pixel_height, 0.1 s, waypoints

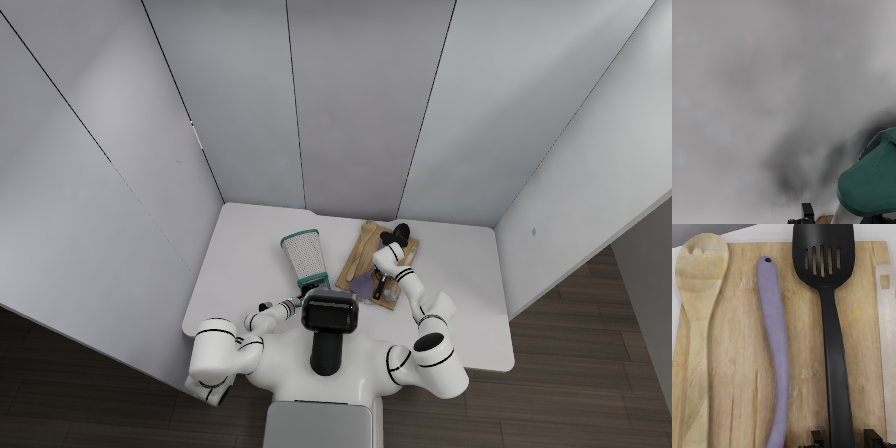R 212 1285 600, 10 97 23, 92 0 -39, 38. L -52 1288 526, 49 66 57, -30 -49 82, 44. Camera 1324, 1 84 55, 100 -2 0

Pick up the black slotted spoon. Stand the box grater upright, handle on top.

R385275033501500500462 L317292034502501501456
